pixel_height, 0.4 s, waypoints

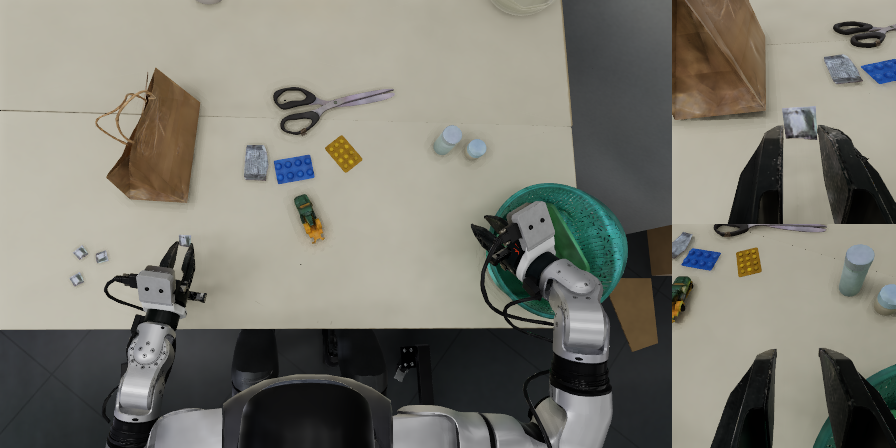R 272 691 118, -44 63 64, 86 11 49, 21. L -202 767 85, 13 31 94, 99 -2 -13, 17. Camera 855, 6 98 17, 100 -6 0

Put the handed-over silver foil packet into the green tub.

R400230154477467549501 L270240112538550504494
